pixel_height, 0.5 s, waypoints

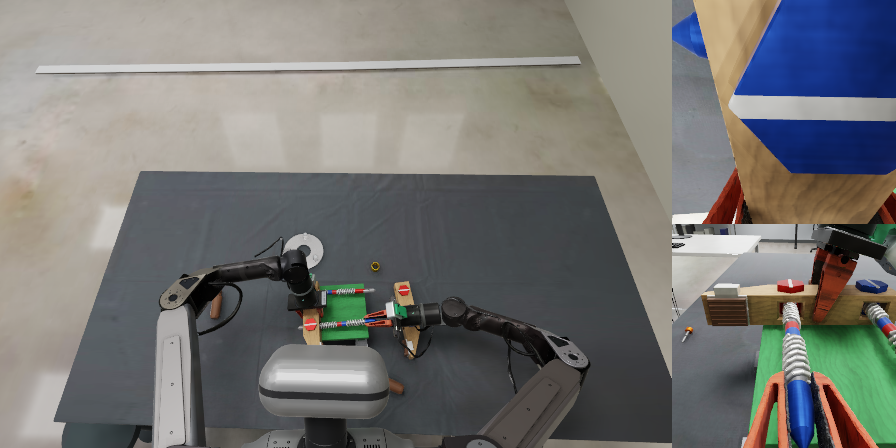R 79 1066 296, -98 21 -4, -5 -1 100, 14. L -87 1100 320, 14 96 -25, 99 -13 6, 46. Camera 1212, -1 87 50, 100 2 0

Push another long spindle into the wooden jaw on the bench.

R371320155501500500486 L312316113501500499456
